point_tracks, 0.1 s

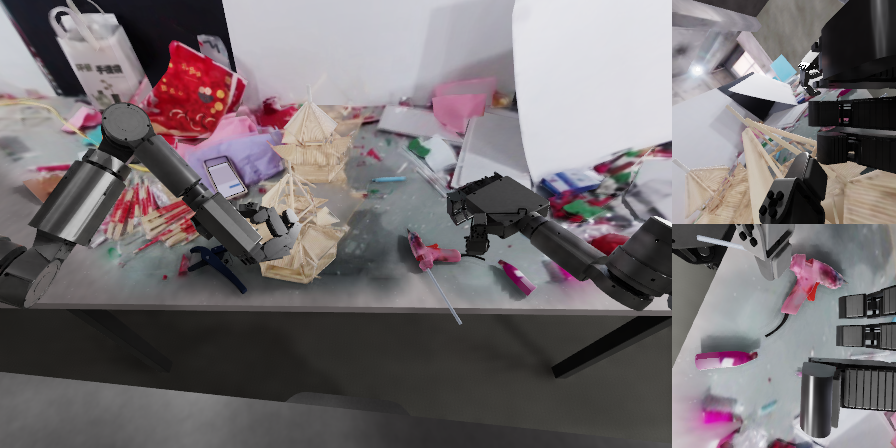R 294 18 692, 0 64 77, -14 76 -63, 63, tips -59 -56 143, -76 -129 142, -51 -146 140, -6 -90 64. L -108 -16 628, 50 -51 70, 80 59 -14, 1, tips -58 99 109, -54 108 107, -27 120 112, -11 105 33. Base. Head 5 50. Camera 679, -1 -64 -77
0: (492.4, 193.0, 0.600)
1: (469.4, 218.1, 0.718)
2: (474.2, 248.1, 0.666)
3: (-0.059, -0.056, 0.143)
4: (-0.076, -0.129, 0.142)
5: (-0.051, -0.146, 0.140)
6: (-0.006, -0.090, 0.064)
10: (236.9, 250.6, 0.543)
11: (285.0, 219.1, 0.626)
12: (276.7, 212.8, 0.629)
13: (-0.058, 0.099, 0.109)
14: (-0.054, 0.108, 0.107)
15: (-0.027, 0.120, 0.112)
16: (-0.011, 0.105, 0.033)
base: (0.000, 0.000, 0.000)
head: (0.088, 0.873)

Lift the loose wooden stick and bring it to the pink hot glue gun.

0: (492.3, 192.9, 0.599)
1: (469.3, 217.5, 0.719)
2: (474.3, 248.6, 0.665)
4: (-0.076, -0.128, 0.142)
5: (-0.051, -0.145, 0.140)
10: (237.9, 250.4, 0.546)
11: (285.4, 218.9, 0.629)
12: (277.5, 212.9, 0.632)
14: (-0.054, 0.107, 0.107)
16: (-0.011, 0.105, 0.032)
head: (0.087, 0.871)
